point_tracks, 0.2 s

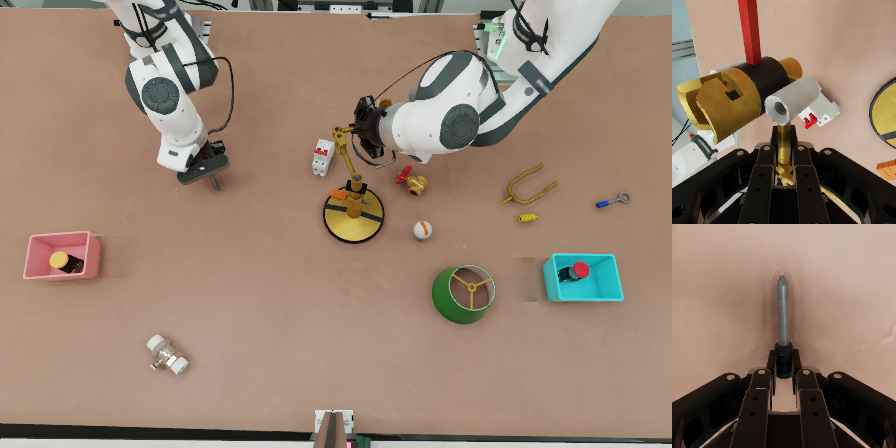R -344 -152 1124, -4 27 96, -90 41 -15, 16. L 45 -219 958, -41 -20 89, 22 93 30, 13. Camera 1027, 0 -34 -94
0: (194.4, 147.4, 1.008)
1: (213.7, 164.5, 1.126)
2: (201.0, 169.8, 1.121)
10: (382.4, 127.6, 0.851)
11: (357.1, 135.1, 0.963)
12: (354.2, 120.8, 0.953)

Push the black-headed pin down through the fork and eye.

0: (190.8, 140.5, 0.984)
1: (208.3, 160.1, 1.101)
2: (201.0, 163.2, 1.098)
10: (383.9, 130.6, 0.851)
11: (357.9, 135.1, 0.961)
12: (356.1, 126.2, 0.955)
